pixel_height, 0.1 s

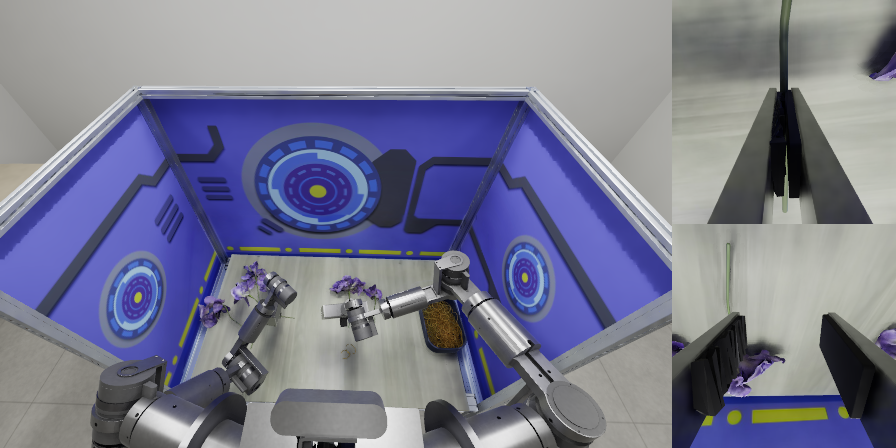R -7 1144 526, -16 93 32, -98 -12 -15, 40. L -269 1203 549, -7 100 0, 14 1 99, 1. Camera 1312, -1 75 67, 100 2 0

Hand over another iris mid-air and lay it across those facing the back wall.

R334311203502484499499 L278312136501500502499
